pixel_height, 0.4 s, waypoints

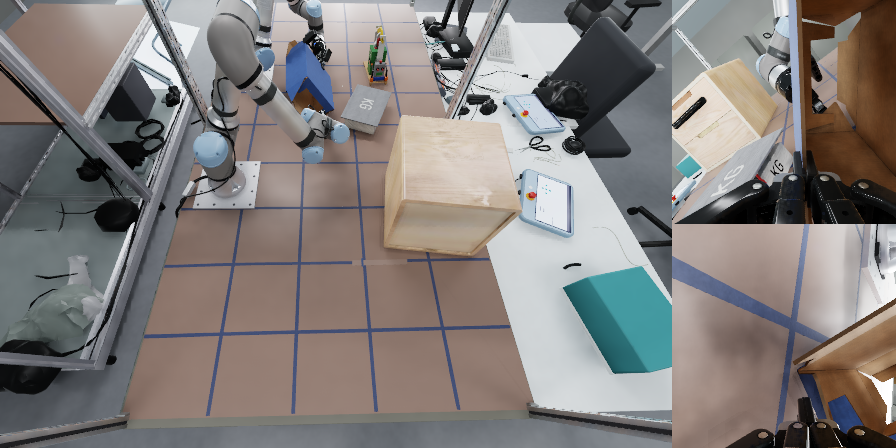R -58 950 1083, -29 53 80, -18 -85 50, 0. L -54 864 1381, 12 5 -99, -79 61 -7, 4. Camera 993, 2 87 49, 100 -2 0

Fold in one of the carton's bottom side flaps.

R316118063500500500500 L322068129500500500496
